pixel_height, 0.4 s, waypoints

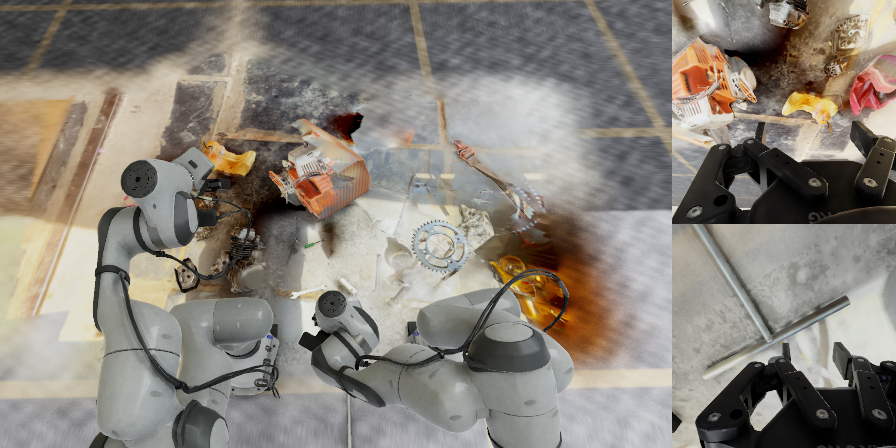R -17 1171 215, -1 100 -1, -88 0 48, 48. L -356 821 538, 0 86 51, -100 3 -5, 88. Camera 1232, -1 89 46, 100 1 0

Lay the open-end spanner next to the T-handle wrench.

R322303063500554499501
